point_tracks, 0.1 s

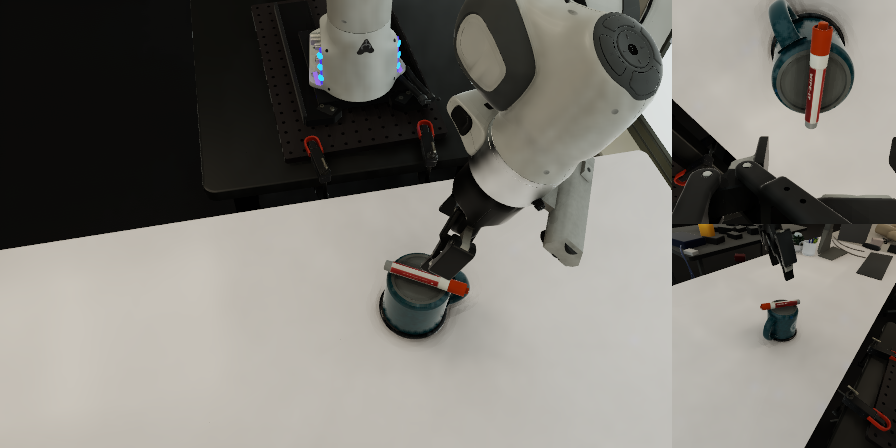R 127 21 732, -29 44 85, -35 78 -53, 88. Camera 816, 0 -57 -82
0: (485.4, 194.3, 0.630)
1: (447.5, 208.2, 0.760)
2: (425.5, 276.1, 0.703)

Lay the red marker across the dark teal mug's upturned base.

done
